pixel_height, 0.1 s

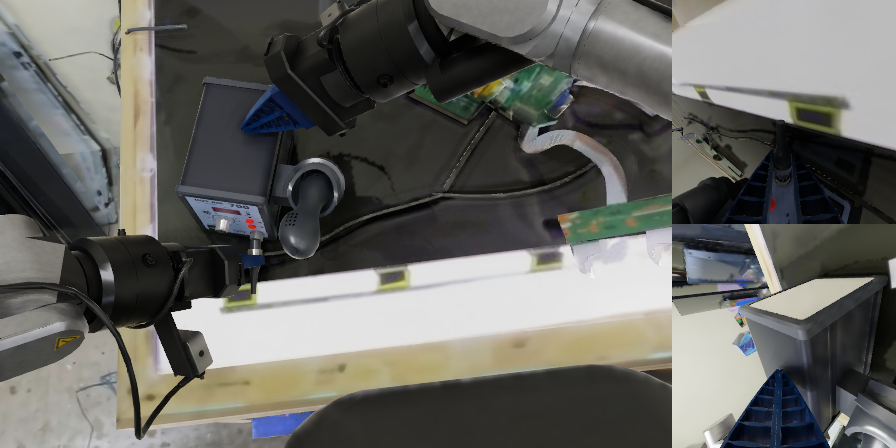R -93 575 309, -79 61 -8, 60 75 -28, 0. L -105 694 187, 57 77 28, -82 56 13, 16. Camera 720, 0 95 32, 100 0 0

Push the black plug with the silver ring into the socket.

R253128140499500499500 L251258027495504501484
